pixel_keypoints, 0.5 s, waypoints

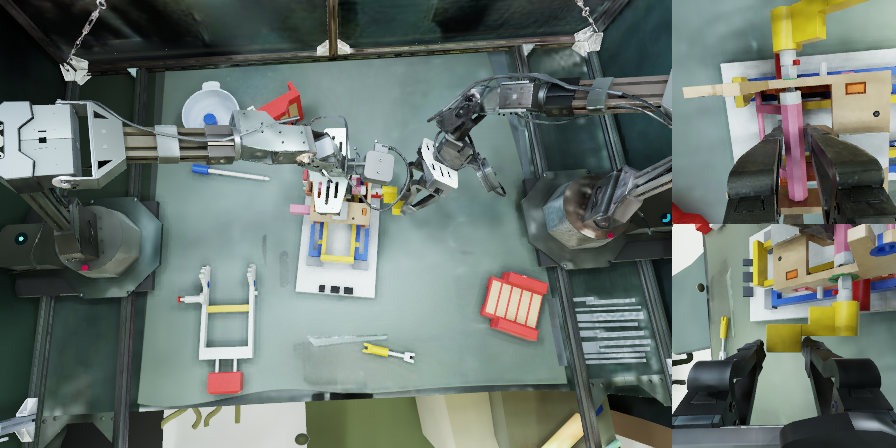R 126 -35 785, -41 73 55, 7 -57 82, 30. L 22 -70 828, 35 21 91, -10 98 -19, 16. Camera 861, -1 -26 -97

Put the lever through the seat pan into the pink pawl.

R598392499564476515563467484 L488416500510454502512439498
